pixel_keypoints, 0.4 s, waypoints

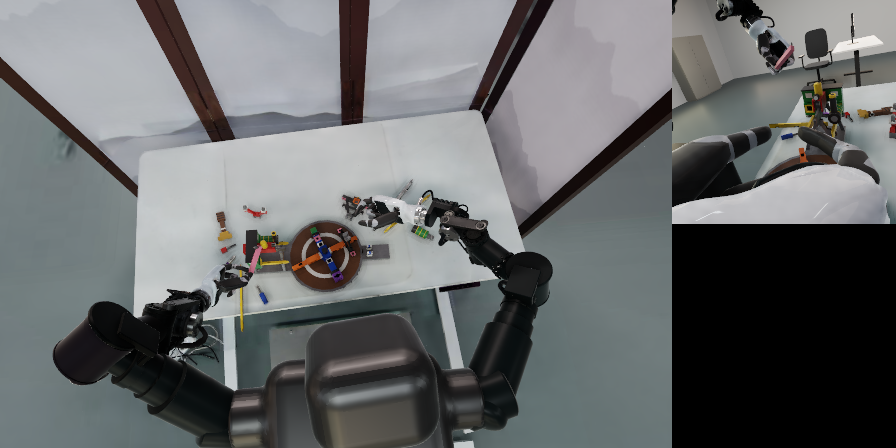R 59 -14 1116, -90 41 -14, -42 -73 54, 21, tips -30 133 183, -35 170 191, -34 130 137, -57 133 135, -75 133 133. L -217 122 1061, 88 -27 40, -48 -46 74, 9, tips 45 134 179, 52 160 187, 48 129 136, 70 130 131, 89 132 128. Camera 1244, -2 -36 -93

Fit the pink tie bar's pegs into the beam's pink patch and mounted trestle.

R561473508525506500518486505t501502499i500500500 L376588499422561489424567495t500500500i500500500r500500500
